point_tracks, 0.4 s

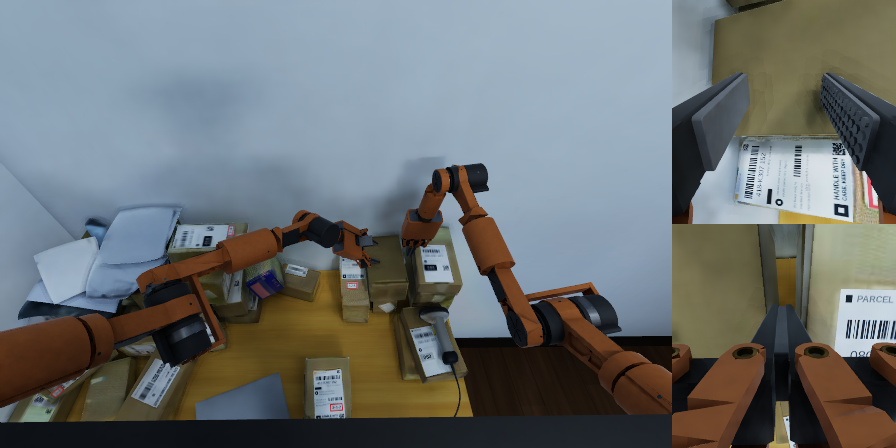R 216 79 938, 0 52 86, 100 1 -1, 0. L 114 85 952, 57 28 77, 5 93 -37, 47. Base. Camera 985, 0 -66 -75
0: (418.7, 230.5, 0.835)
1: (406.2, 251.0, 0.938)
2: (413.0, 251.1, 0.938)
10: (352.9, 243.4, 0.859)
11: (375.3, 263.7, 0.940)
12: (373.2, 242.0, 0.964)
base: (0.000, 0.000, 0.000)

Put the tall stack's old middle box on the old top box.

0: (418.4, 235.4, 0.851)
1: (406.2, 255.0, 0.954)
2: (413.0, 255.1, 0.954)
10: (353.0, 243.3, 0.860)
11: (374.8, 264.3, 0.940)
12: (373.0, 242.3, 0.966)
